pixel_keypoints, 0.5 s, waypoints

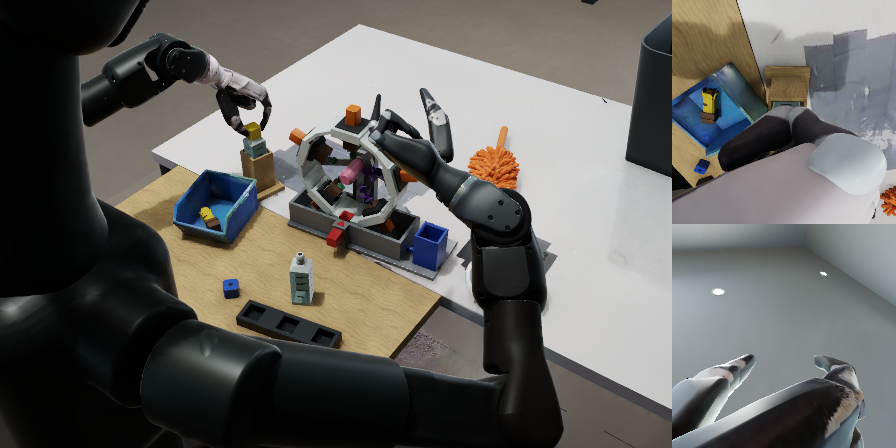R 85 -166 883, -1 -90 43, -98 10 19, 51, tips -13 81 170, -12 141 177, -20 99 121, -39 101 117, -57 106 111. L -153 -175 1258, 17 86 48, 77 -42 49, 24, tips 8 100 163, 7 147 175, 24 114 117, 31 107 108, 55 106 110. Camera 834, -2 -76 -65

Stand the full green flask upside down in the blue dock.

R568431499592307500535318500i500500500l500500500 L408193440430290442420295453l500500500
